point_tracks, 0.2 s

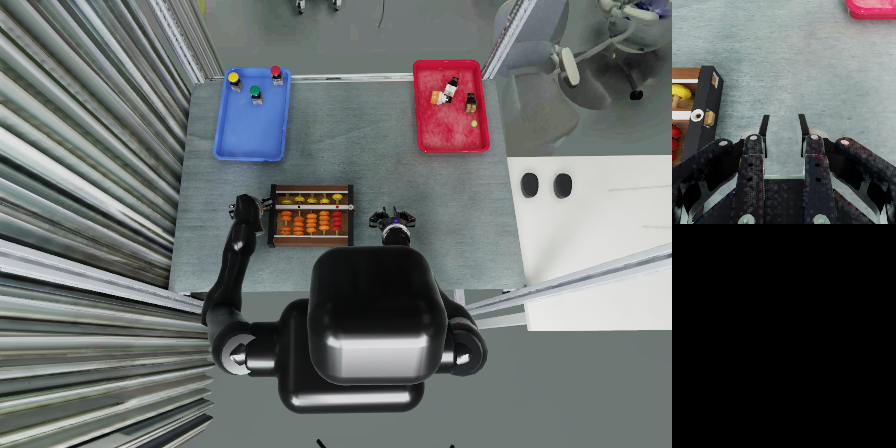R 165 -41 1205, 1 -46 89, 100 0 -1, 29. L -264 -59 1251, -12 -14 98, -94 32 -7, 28. Camera 1247, -2 -30 -96
0: (394.0, 229.0, 1.098)
1: (381.3, 210.9, 1.205)
2: (396.9, 210.9, 1.205)
10: (250.3, 209.4, 1.133)
11: (246.7, 207.9, 1.249)
12: (261.1, 203.1, 1.252)

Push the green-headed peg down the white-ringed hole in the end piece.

0: (406.1, 229.8, 1.095)
1: (392.2, 210.7, 1.201)
2: (408.1, 210.7, 1.200)
10: (245.3, 204.2, 1.139)
11: (241.7, 206.6, 1.255)
12: (255.6, 200.6, 1.260)
